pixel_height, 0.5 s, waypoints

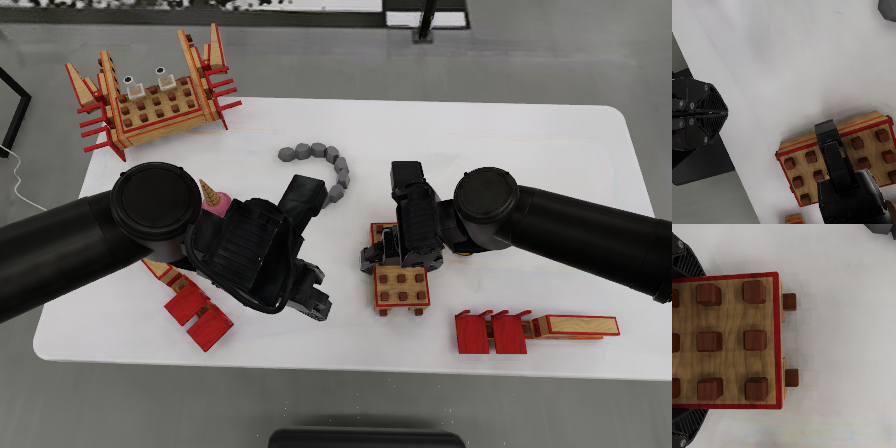R 116 736 215, 1 100 -1, 100 -1 3, 95. L -27 620 114, 26 96 -10, 90 -28 -33, 0. Camera 740, 0 92 39, 100 0 0

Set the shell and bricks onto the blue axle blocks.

R429260091501456501459 L319311120
